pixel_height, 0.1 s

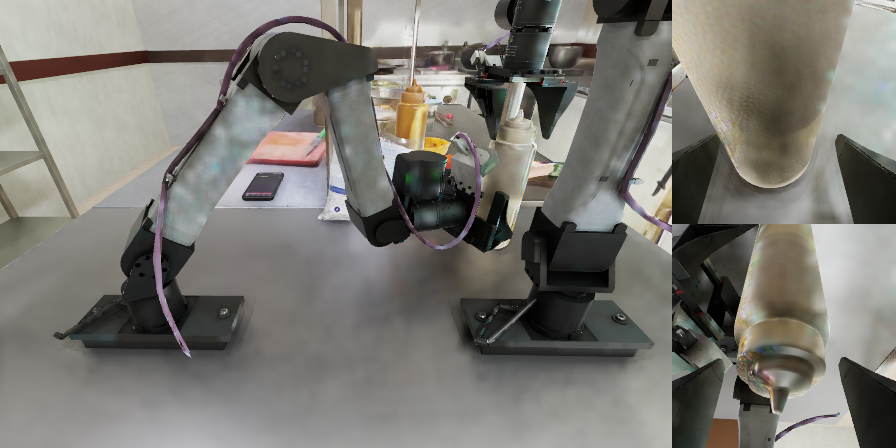R 295 141 538, -2 100 0, 100 2 10, 87. L 277 306 530, 92 9 39, 39 -1 -92, 87. Camera 339, -1 50 86, 100 2 0

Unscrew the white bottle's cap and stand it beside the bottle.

R519128201500499498501 L494220031502502497501
